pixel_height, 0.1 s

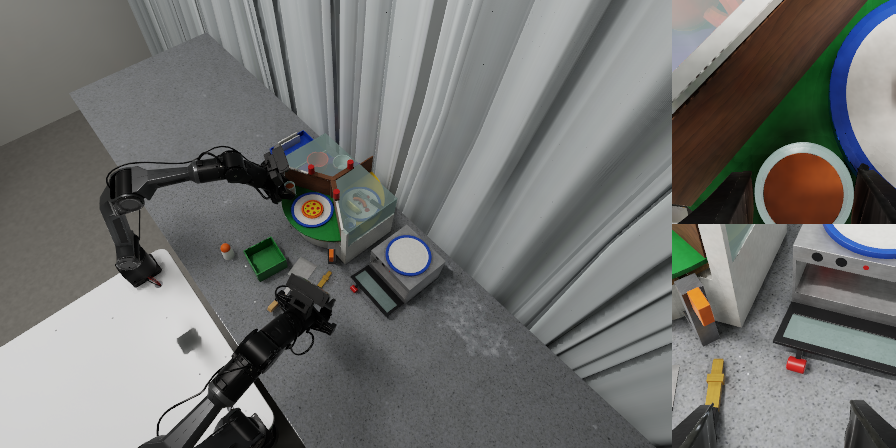R -35 859 347, 44 59 68, 84 0 -54, 49. L -141 936 719, 60 78 21, 32 1 -95, 42. Camera 1065, 0 84 54, 100 0 0

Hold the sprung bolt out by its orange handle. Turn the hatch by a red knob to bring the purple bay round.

R321298206500500500501 L289188131501500498501
